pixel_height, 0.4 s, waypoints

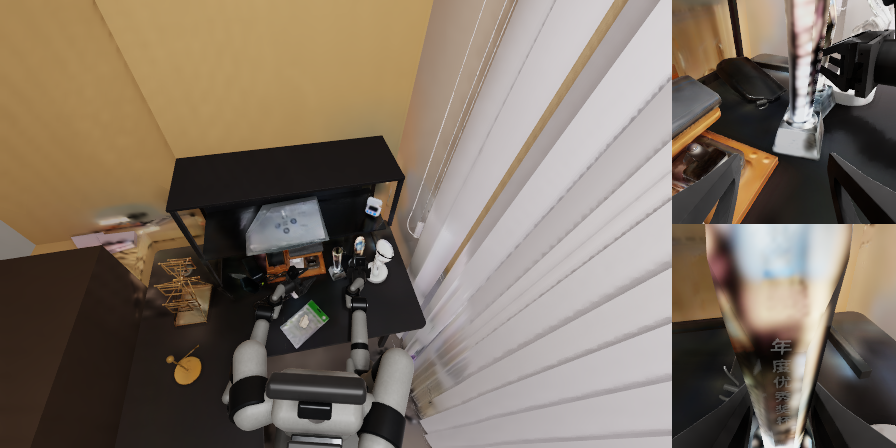R 124 1103 696, 3 13 99, 100 -1 -3, 35. L -89 1096 605, 78 14 62, 62 1 -78, 55. Camera 1199, 2 78 63, 100 -2 0

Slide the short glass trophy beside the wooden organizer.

R357258094499498501465 L310274102499500500501
